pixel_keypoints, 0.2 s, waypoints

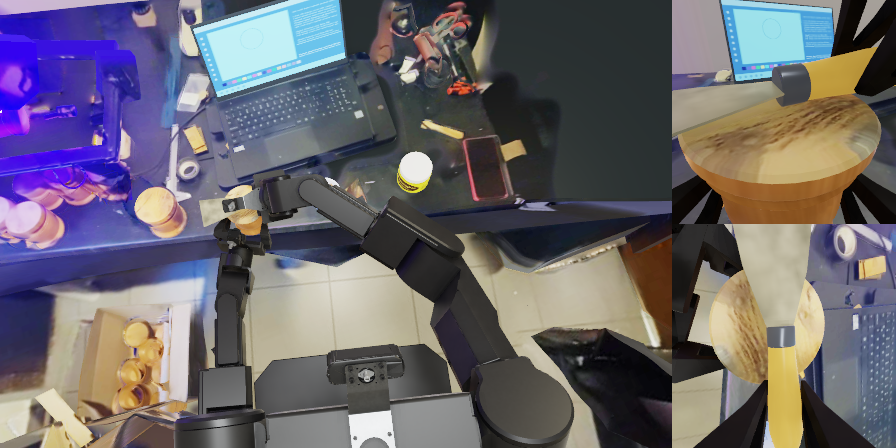R -159 -58 1196, -35 -2 94, -20 -98 -9, 24. L -205 -26 1262, 11 -94 33, 99 10 -4, 77. Camera 1252, -1 -30 -96

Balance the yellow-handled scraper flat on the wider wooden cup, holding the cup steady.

R441458498429473498426449499 L404558501431488501393481501
